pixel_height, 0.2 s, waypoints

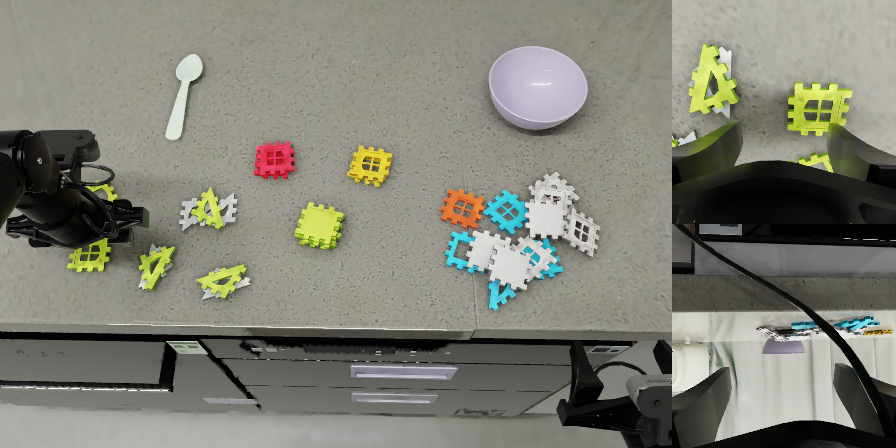R 294 649 159, -8 38 92, -100 -3 -7, 85. L -323 668 318, 4 99 15, -100 5 -4, 66. Camera 715, -3 89 45, 100 3 0

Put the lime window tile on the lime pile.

L081245031499502500501
